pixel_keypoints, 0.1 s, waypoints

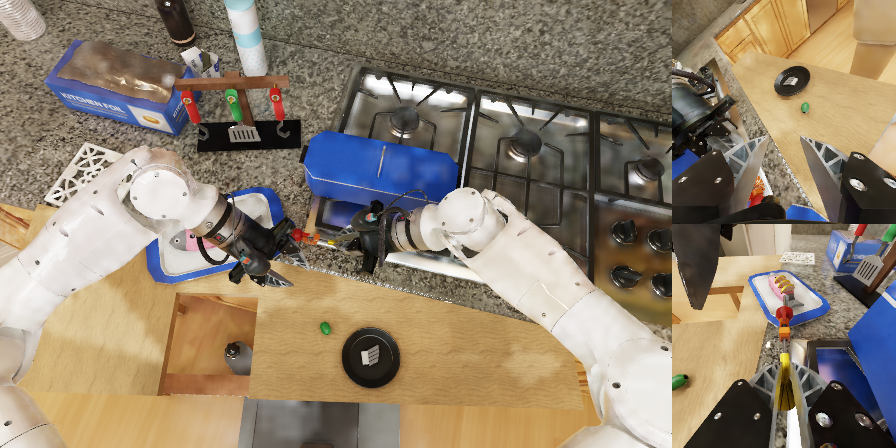R 8 40 843, -73 14 67, 18 -90 39, 11. L -74 91 764, 61 54 58, -72 68 12, 40. Camera 849, 0 -40 -92

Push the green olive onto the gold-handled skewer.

R551518500503535502505523498 L422523498451597495478563499
